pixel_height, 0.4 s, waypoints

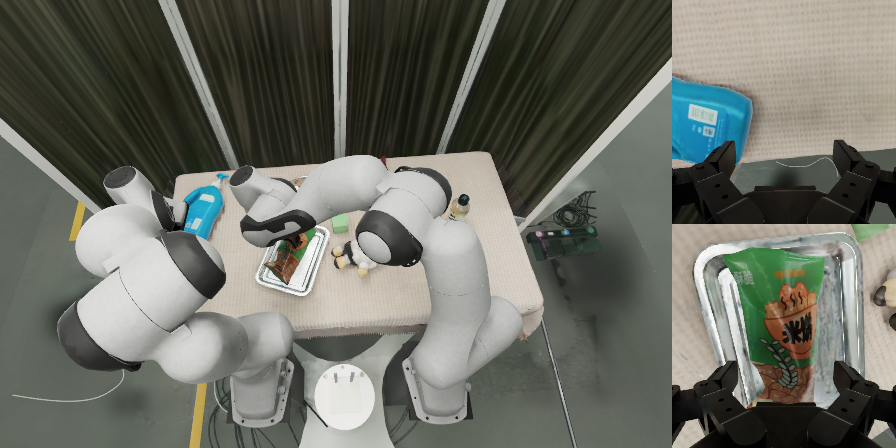R -180 1088 528, 21 97 -10, 88 -23 -42, 85. L -487 997 487, -2 100 0, -1 0 -100, 85. Camera 1168, -1 88 48, 100 1 0

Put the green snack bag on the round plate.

R287249036501500502500 L175242171500500500500
